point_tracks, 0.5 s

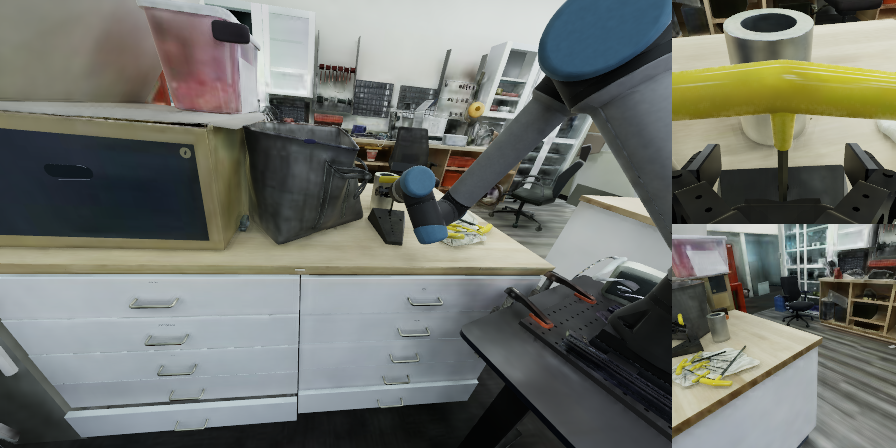R 212 -103 835, 5 0 100, 99 13 -5, 85. Camera 386, 9 -89 -45
0: (401.8, 191.1, 0.715)
1: (379.5, 194.0, 0.837)
2: (408.3, 197.7, 0.832)

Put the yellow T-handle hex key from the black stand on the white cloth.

0: (401.9, 191.1, 0.715)
1: (386.5, 194.9, 0.836)
2: (401.4, 196.8, 0.833)
